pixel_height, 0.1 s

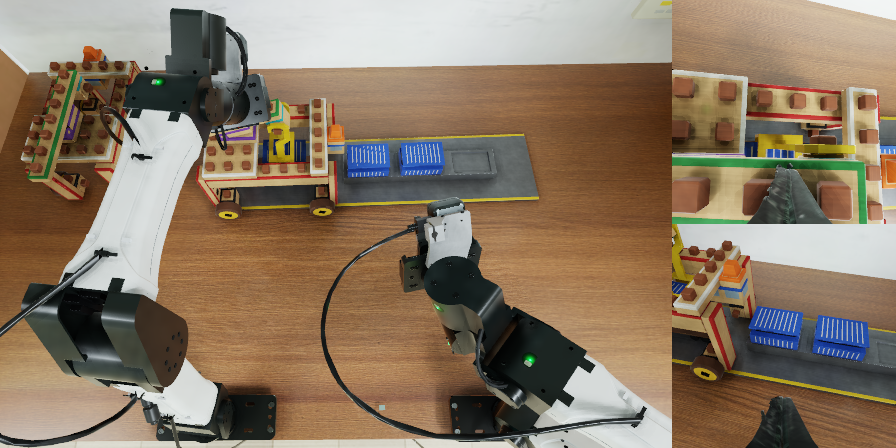R 115 552 211, -19 42 89, 98 -1 21, 0. L -140 545 419, 18 79 58, 97 -25 3, 0. Camera 785, -1 93 36, 100 1 0

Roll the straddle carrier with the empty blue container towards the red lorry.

R419225233500500500500 L247107237499499502500
